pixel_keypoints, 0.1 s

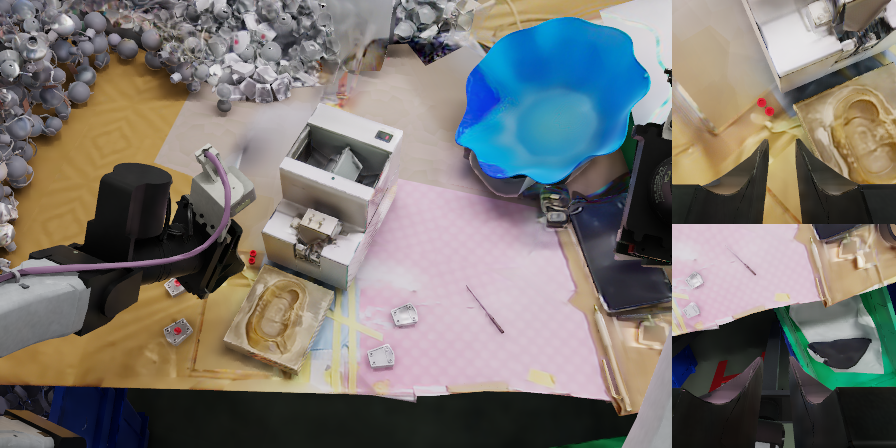R 254 19 565, 12 8 99, 96 23 -13, 19. L -131 44 847, 59 -13 80, 68 61 -40, 20. Camera 802, 0 -54 -84

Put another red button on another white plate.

R854522500772525501825543500 L336578512414557518389531517
